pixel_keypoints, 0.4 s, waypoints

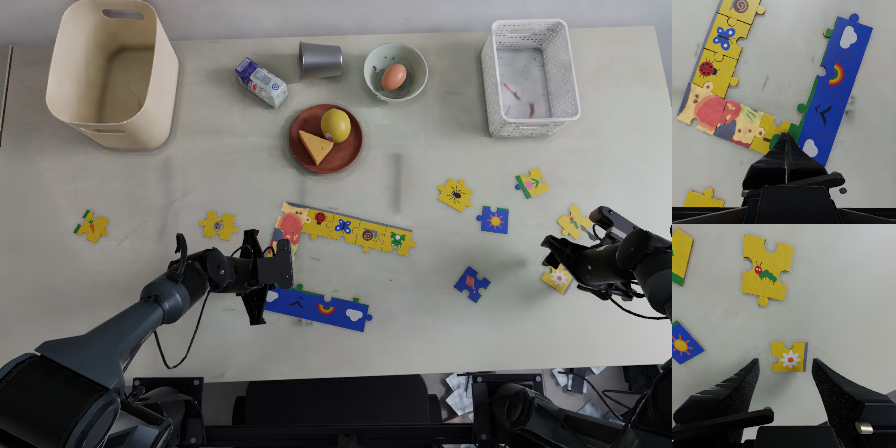R 425 87 800, 0 20 98, 81 58 -12, 67. L -116 101 816, 34 15 93, 10 98 -19, 0. Camera 834, 0 -21 -98

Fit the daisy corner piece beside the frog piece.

R761568534703558529745600528 L404577504438591504437575504
